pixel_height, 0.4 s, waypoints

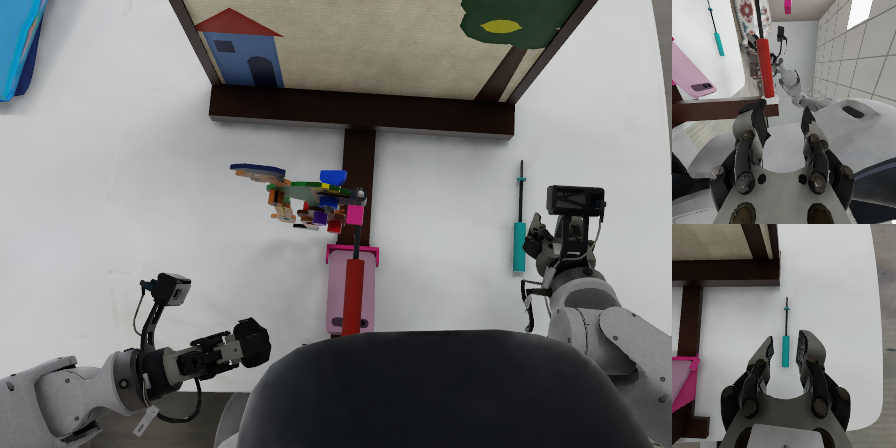R 323 920 163, 2 68 74, 100 2 -5, 32. L -99 790 -16, 95 -5 30, -5 -100 -3, 45. Camera 1072, 0 99 17, 100 0 0

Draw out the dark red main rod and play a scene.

done
